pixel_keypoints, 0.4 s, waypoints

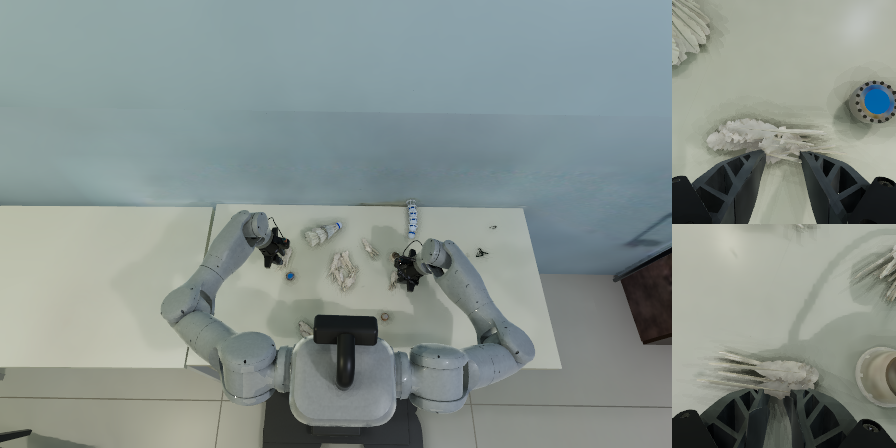R 225 191 1395, -38 39 84, 16 -87 47, 14. L -197 124 1427, 28 48 83, -12 88 -47, 25. Camera 1334, 1 -47 -88

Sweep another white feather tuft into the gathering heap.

R577564500558588498558570502 L439530499452562497454541501
